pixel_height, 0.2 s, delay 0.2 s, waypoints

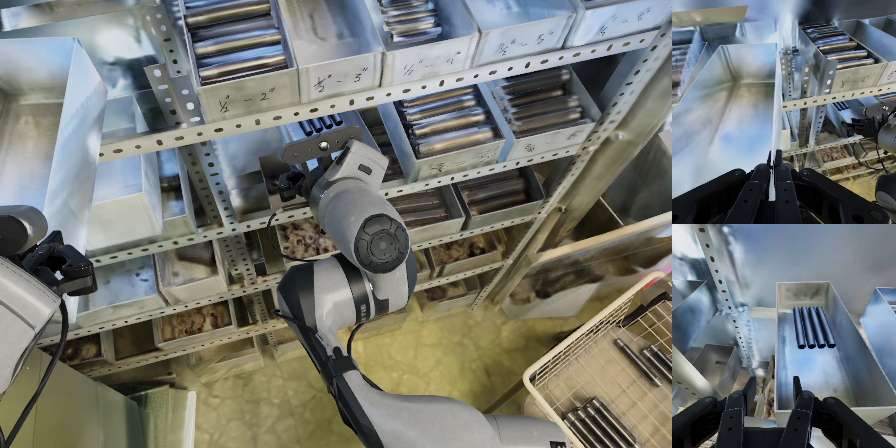R -49 794 542, -29 61 74, 93 1 37, 45. L -278 485 239, -9 63 77, 100 5 7, 4. Camera 1182, 0 88 48, 100 0 0

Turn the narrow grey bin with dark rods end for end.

R301162359500496499501 L063141693502490498496
